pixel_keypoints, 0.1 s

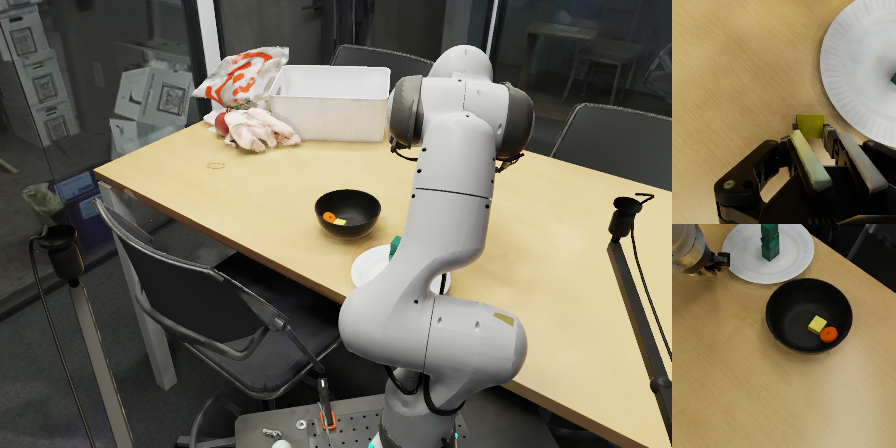R 269 28 1348, 7 98 16, -99 9 -9, 31. Camera 842, -1 -82 -57

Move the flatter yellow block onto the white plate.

R608450513613520515605521517
